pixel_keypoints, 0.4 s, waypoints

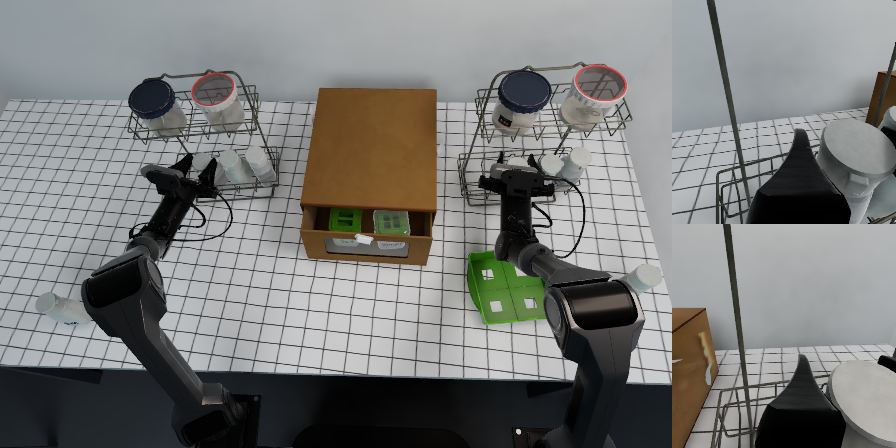R 384 -138 896, 20 -85 49, 98 14 -16, 53. L -310 -142 961, 29 -83 48, 95 22 -20, 53. Camera 915, -9 -45 -89

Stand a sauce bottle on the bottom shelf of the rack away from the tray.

R679473499659402502697409501 L341472503382414504351404505
